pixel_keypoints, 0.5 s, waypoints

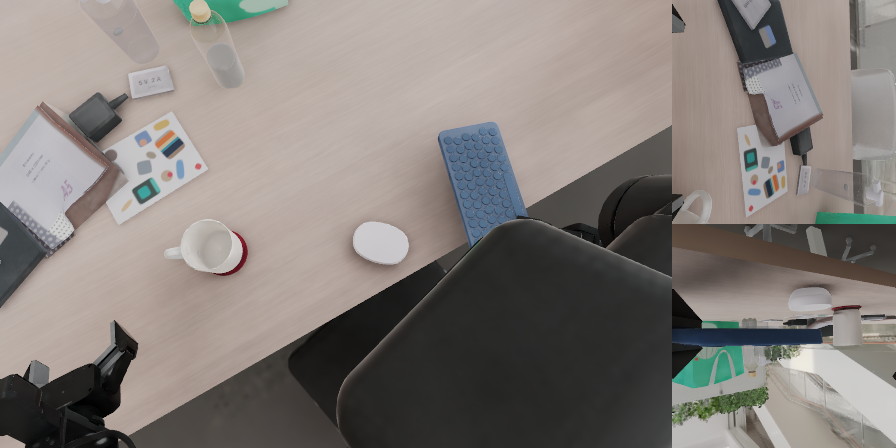R 329 4 771, -94 -34 5, 3 -22 -98, 10. L -357 158 608, -38 -61 69, 89 -45 10, 106. Camera 833, 0 -17 -99

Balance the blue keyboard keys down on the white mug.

R708524383633495375638481392 L244786500289636500201701500
